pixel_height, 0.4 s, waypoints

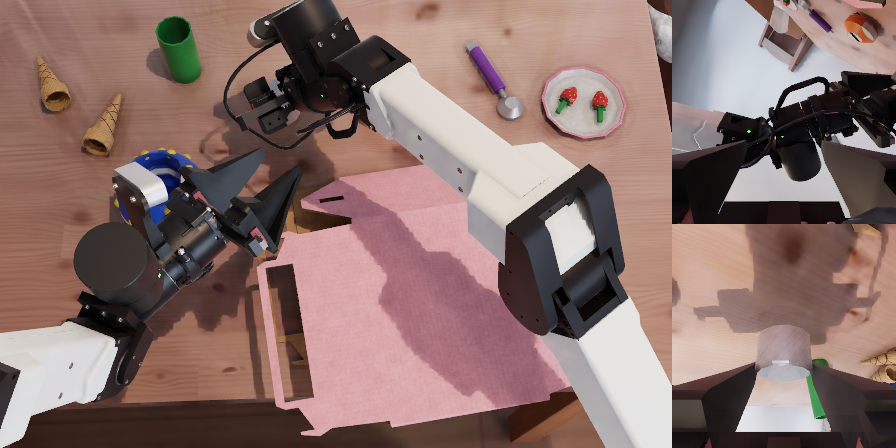R -63 819 512, -40 81 42, -82 -11 -56, 48. L -59 694 350, 70 -1 71, -58 57 58, 67. Camera 885, 0 92 39, 100 0 0

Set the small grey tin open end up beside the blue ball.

R295096091469518516490 L297150188485500469499
